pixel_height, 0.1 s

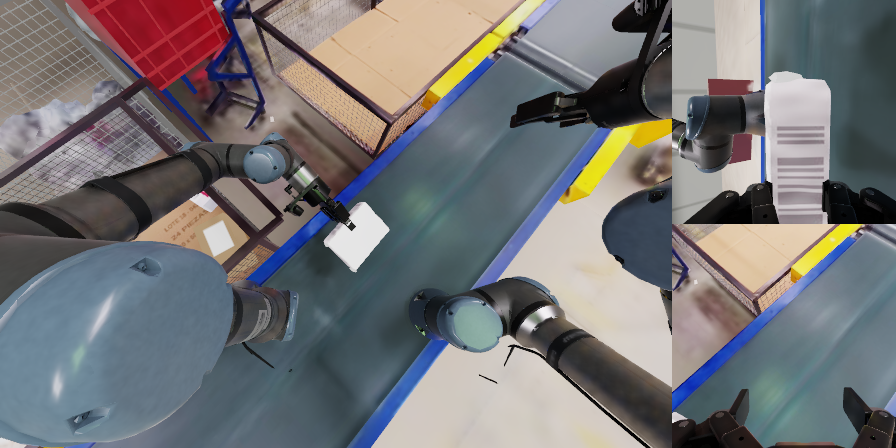R 360 336 287, 0 89 46, 100 1 -2, 87. L 25 627 170, 66 46 -59, -35 89 30, 39. Camera 1154, -2 96 27, 100 2 0

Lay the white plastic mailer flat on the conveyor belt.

L370239492497510495461
